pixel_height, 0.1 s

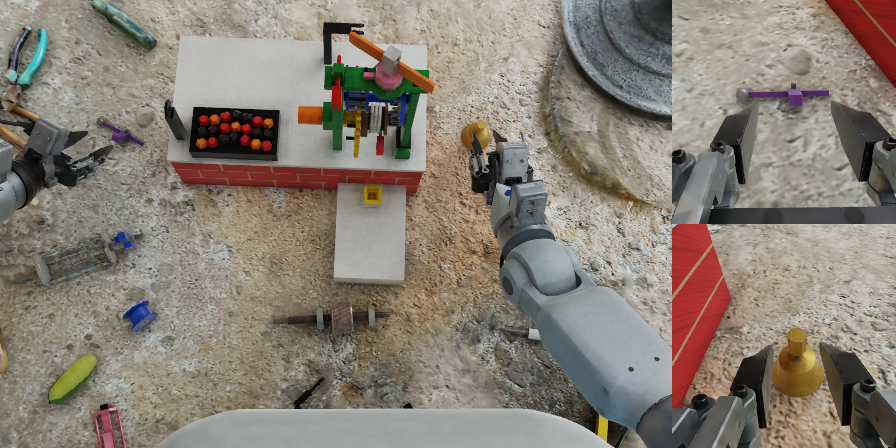R 238 1134 449, -11 50 86, 99 0 12, 32. L -381 1127 437, 38 69 62, 87 -4 -49, 49. Camera 1201, 0 97 26, 100 0 0

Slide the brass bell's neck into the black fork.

R485132059500499499498 L096142074500500500501
